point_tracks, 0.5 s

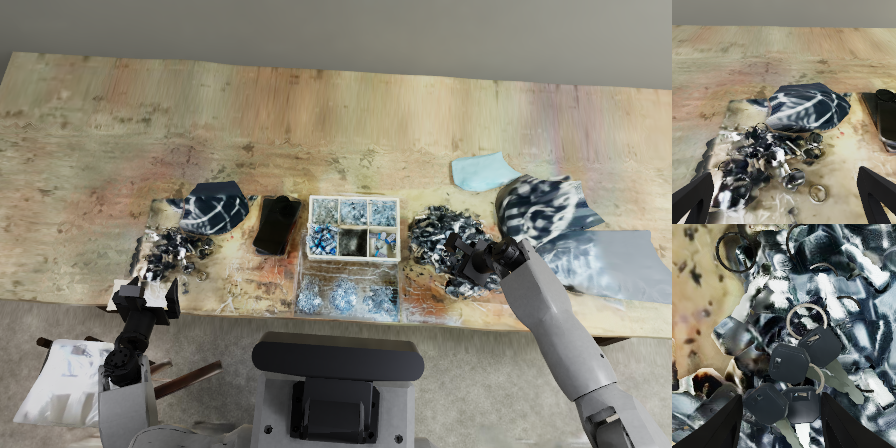R 329 110 1357, -31 19 93, 50 -81 33, 48. L -412 134 1190, 7 -74 67, 100 6 -5, 89. Camera 1331, 1 -37 -93
0: (489.2, 260.7, 1.245)
1: (456.9, 277.3, 1.346)
2: (467.7, 255.6, 1.368)
10: (138.4, 328.5, 1.110)
11: (179.1, 284.1, 1.188)
12: (132.2, 281.0, 1.193)

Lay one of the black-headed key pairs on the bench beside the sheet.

0: (492.4, 265.2, 1.227)
1: (460.7, 278.7, 1.331)
2: (468.6, 262.6, 1.347)
10: (138.5, 328.6, 1.110)
11: (179.1, 284.2, 1.188)
12: (132.3, 281.1, 1.193)
